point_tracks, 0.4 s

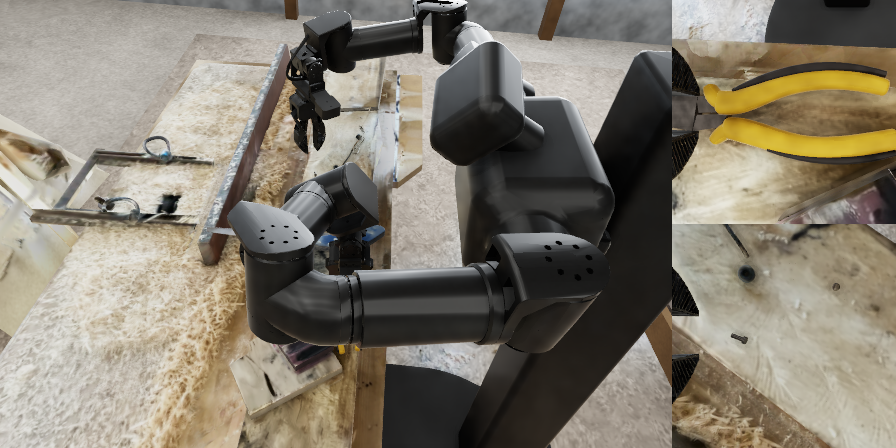R -68 -208 1319, 0 69 72, -87 36 -34, 27. L 27 139 1051, 0 56 83, -100 0 1, 24. Camera 885, 0 -69 -72
0: (308.8, 108.3, 1.233)
1: (318.3, 144.1, 1.327)
2: (302.9, 149.4, 1.311)
10: (349.5, 261.4, 0.951)
11: (338.1, 289.0, 1.051)
12: (358.8, 289.1, 1.051)

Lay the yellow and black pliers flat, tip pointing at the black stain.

0: (308.8, 108.3, 1.233)
1: (318.2, 144.2, 1.327)
2: (303.0, 149.4, 1.311)
10: (349.2, 264.8, 0.962)
11: (341.9, 291.8, 1.062)
12: (354.9, 292.1, 1.061)
